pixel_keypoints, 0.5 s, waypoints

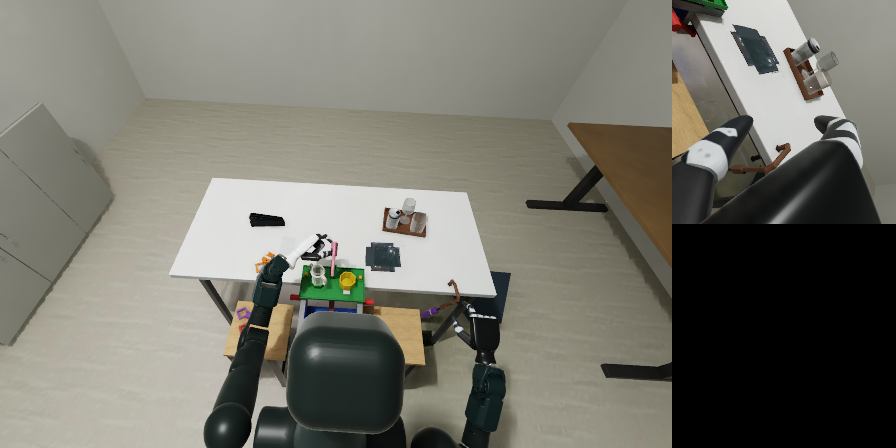R 398 278 980, -32 -45 83, 50 -83 -26, 49, tips 10 63 189, 26 128 188, 7 87 132, -14 98 127, -34 112 121. L -8 83 1068, 100 5 3, 3 -81 58, 23, tips 11 102 182, 1 133 195, 15 94 146, 37 102 140, 57 114 132. Camera 1134, 2 -62 -78

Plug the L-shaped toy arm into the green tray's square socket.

R649671502615642503630615501t500500500i500499500 L464534513498532507498540518
